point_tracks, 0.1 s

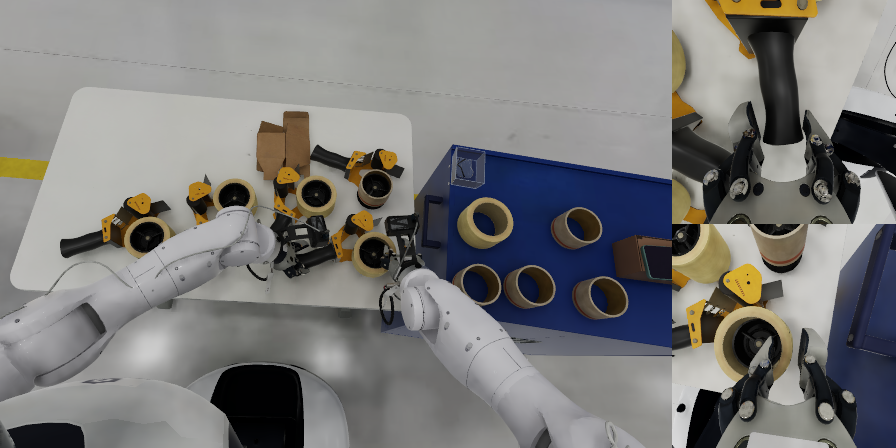R 140 62 890, -15 -36 92, 99 -7 13, 32. L -81 94 914, 45 29 84, 25 87 -44, 54. Camera 934, 8 -34 -94
0: (410.2, 273.7, 0.780)
1: (383.5, 250.3, 0.887)
2: (404.1, 248.7, 0.894)
10: (274.8, 250.4, 0.813)
11: (306.6, 275.4, 0.898)
12: (300.4, 248.3, 0.930)

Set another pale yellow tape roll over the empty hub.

0: (409.9, 273.9, 0.780)
1: (383.1, 250.5, 0.887)
2: (403.8, 248.9, 0.893)
10: (274.9, 250.4, 0.813)
11: (304.9, 267.8, 0.907)
12: (302.1, 255.7, 0.921)
